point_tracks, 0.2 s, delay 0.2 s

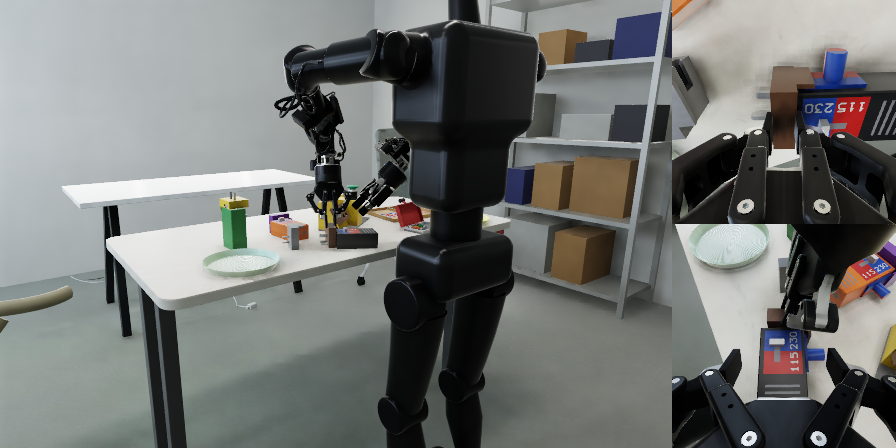R 58 -38 1296, -71 70 4, -17 -22 96, 85. L -15 -1 1300, 5 100 1, 99 -5 16, 22. Camera 369, 0 -97 -23
0: (387.3, 180.2, 1.291)
1: (360.9, 214.4, 1.246)
2: (353.0, 207.0, 1.347)
10: (328.4, 181.0, 1.299)
11: (337.8, 223.2, 1.303)
12: (323.2, 224.0, 1.297)

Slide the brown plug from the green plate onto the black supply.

0: (383.3, 200.9, 1.303)
1: (357.2, 235.5, 1.256)
2: (349.4, 226.6, 1.358)
10: (328.4, 183.6, 1.301)
11: (334.1, 226.0, 1.303)
12: (327.1, 226.4, 1.299)
